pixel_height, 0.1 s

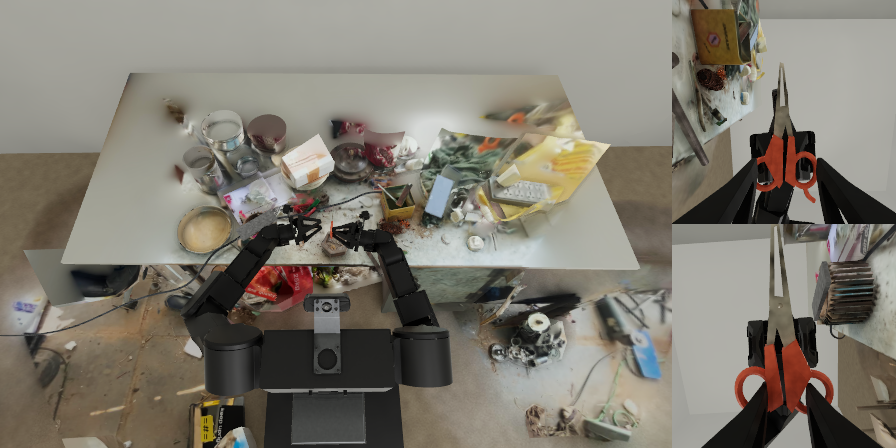R -9 1107 552, -97 1 24, 0 100 -5, 26. L -65 1103 577, 96 0 27, 0 -100 0, 42. Camera 1293, 0 88 47, 100 0 0

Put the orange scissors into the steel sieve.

R335230191501501500474 L321224188500499500499
